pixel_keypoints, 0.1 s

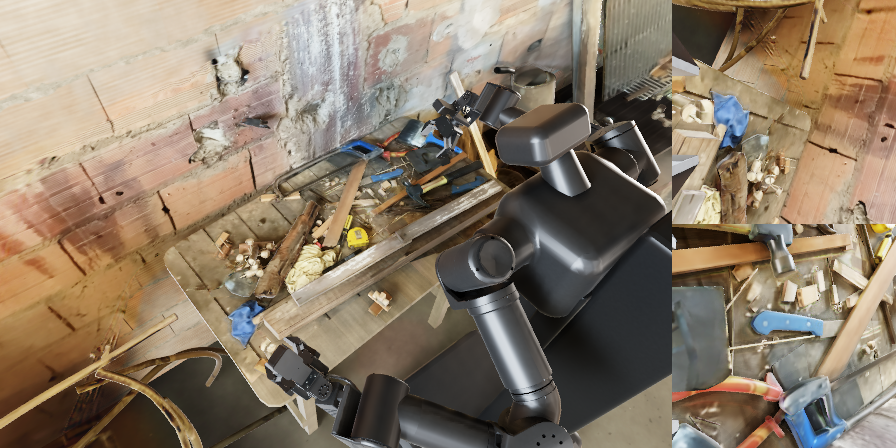R 310 -253 1578, -61 63 48, -36 -76 53, 107. L -120 283 1008, -60 -18 78, 58 -77 27, 59. Camera 1175, 0 -60 -80

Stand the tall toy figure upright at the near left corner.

done
